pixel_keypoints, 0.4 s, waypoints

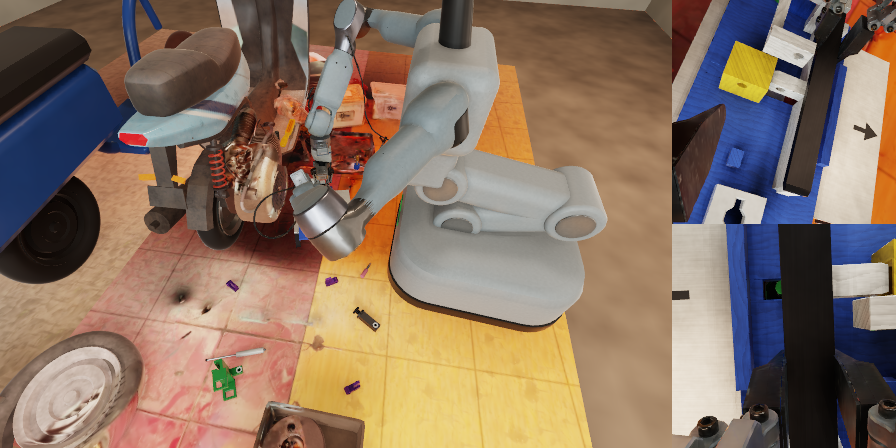R -50 -122 1383, 3 82 57, -99 8 -7, 22. L -76 -101 1228, 0 -11 99, 88 -47 -5, 84. Camera 1126, 0 -65 -76

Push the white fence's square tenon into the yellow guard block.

R484416500488455499484456500 L477460500493448500466470500
